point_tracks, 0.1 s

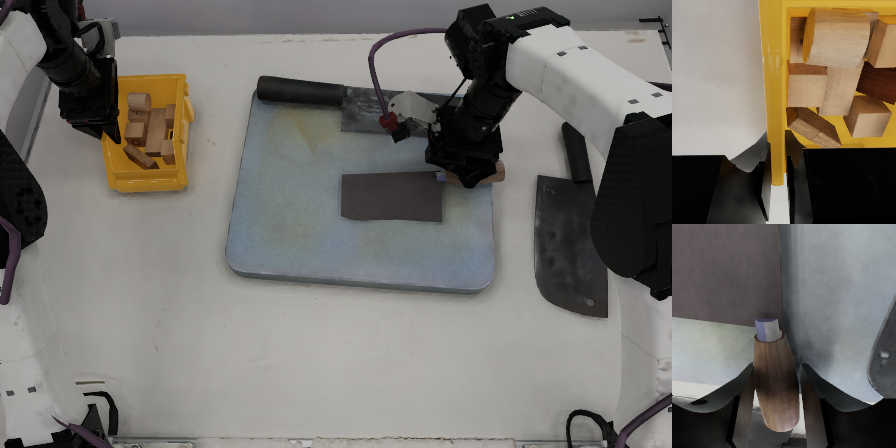R 200 -79 791, -21 47 86, 4 -87 49, 35. L -354 -143 824, 1 23 97, 100 -7 1, 11. Camera 736, -3 -43 -90
0: (507.4, 120.1, 0.689)
1: (470.4, 186.7, 0.778)
2: (467.3, 156.6, 0.805)
10: (72.6, 98.0, 0.707)
11: (120.3, 132.5, 0.824)
12: (100.8, 133.9, 0.824)

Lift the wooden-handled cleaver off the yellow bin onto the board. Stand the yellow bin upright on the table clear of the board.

0: (507.4, 120.5, 0.696)
1: (472.4, 173.3, 0.799)
2: (471.5, 162.1, 0.807)
10: (74.9, 96.2, 0.710)
11: (119.4, 128.8, 0.827)
12: (106.7, 129.7, 0.827)
